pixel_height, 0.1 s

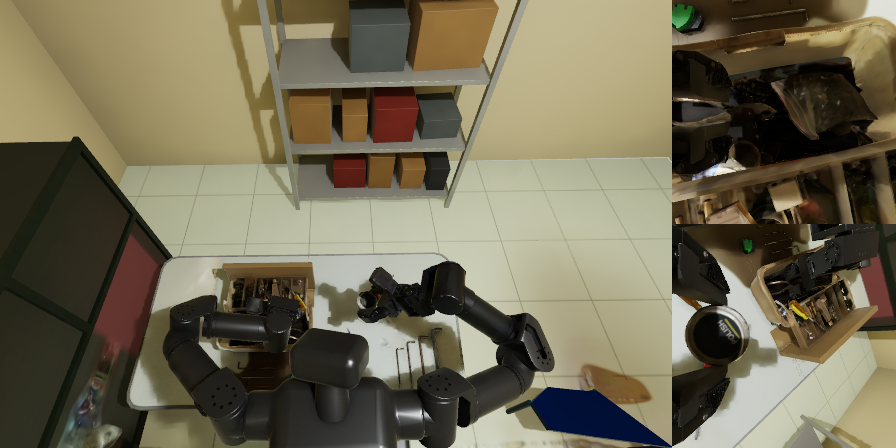R 71 1118 469, -56 77 32, 50 0 87, 68. L -227 1325 446, -17 99 2, 17 1 99, 25. Camera 1392, -2 82 57, 100 2 0

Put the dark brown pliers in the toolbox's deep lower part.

R365301274500500500489 L283330064500500500475
